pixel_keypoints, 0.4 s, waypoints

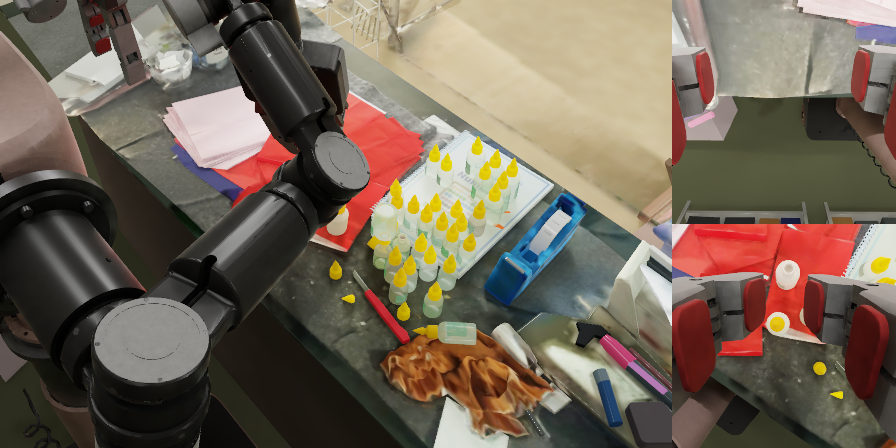R -40 -127 1150, 10 37 92, 96 21 -18, 35. L -421 -311 1367, 1 66 75, 65 57 -51, 106. Camera 986, 0 -65 -76

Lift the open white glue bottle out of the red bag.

R476378596472421587499430588 L269179500300284500269240500
